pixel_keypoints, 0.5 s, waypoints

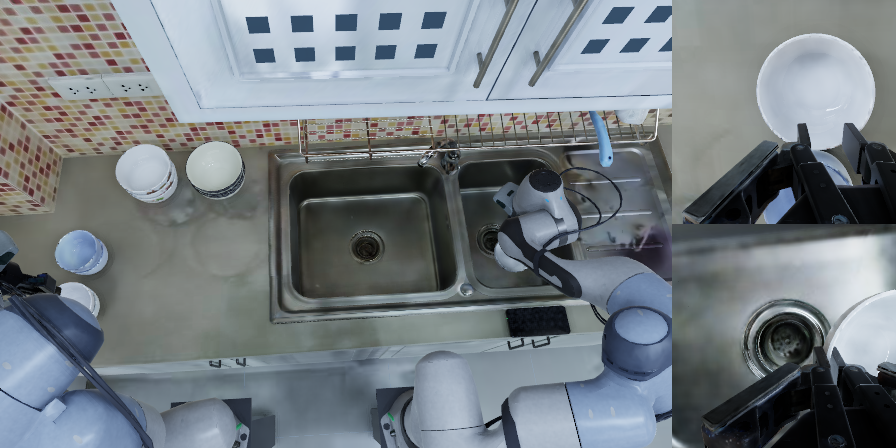R 520 35 1356, 14 39 91, -3 92 -39, 7. L -672 159 1083, 23 36 90, -97 12 20, 32. Camera 1210, 0 -35 -93

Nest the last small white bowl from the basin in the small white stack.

R690492411677510420677519423 L214576488247599487263595489
